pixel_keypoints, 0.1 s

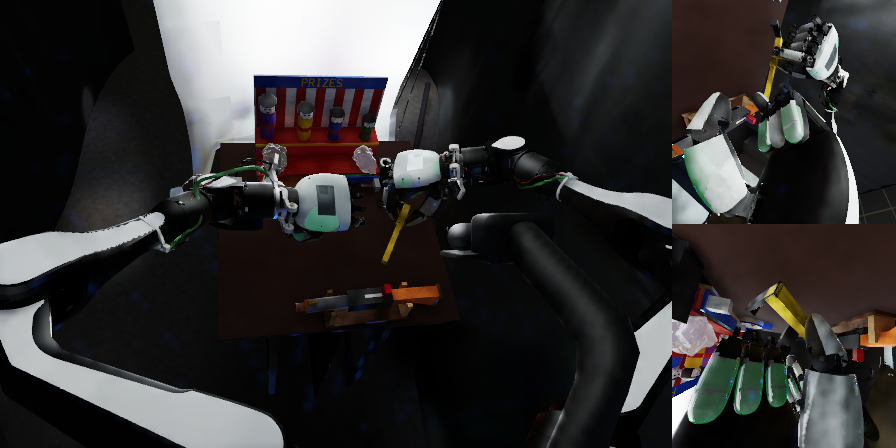R 136 -12 916, -35 93 9, 93 36 -9, 13, tips 46 91 66, 47 53 70, 21 76 6, 35 73 -11, 48 72 -25. L -7 7 817, 23 63 74, 97 -24 -10, 32, tips 31 -99 73, 31 -41 76, 20 -73 13, 36 -71 1, 49 -73 -16. Camera 800, 13 -54 -83

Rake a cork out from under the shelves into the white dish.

R563416491536494491545499491t500500500i500500500l500500500 L493444459514512470488510473t500500500i500500500
